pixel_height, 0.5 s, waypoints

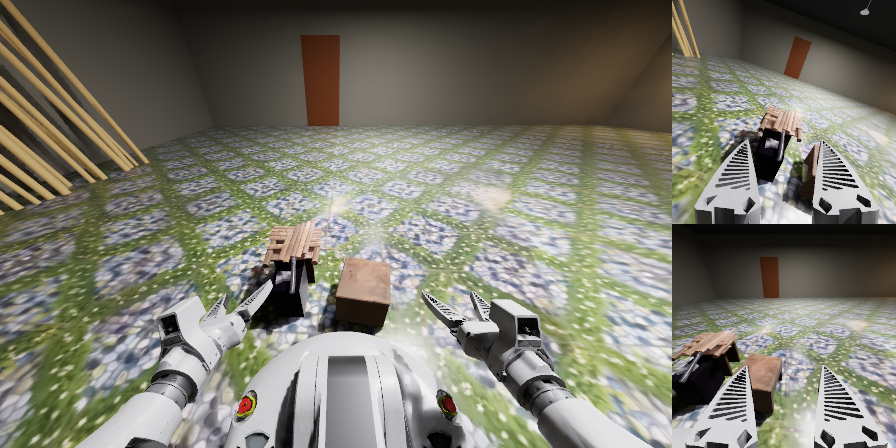R 300 453 294, 2 40 92, 100 0 -2, 119. L -241 446 304, 1 37 93, 95 -30 12, 119. Base. Camera 987, 0 59 81, 100 0 0

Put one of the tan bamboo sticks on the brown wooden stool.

R449296533 L248292540 B525499500
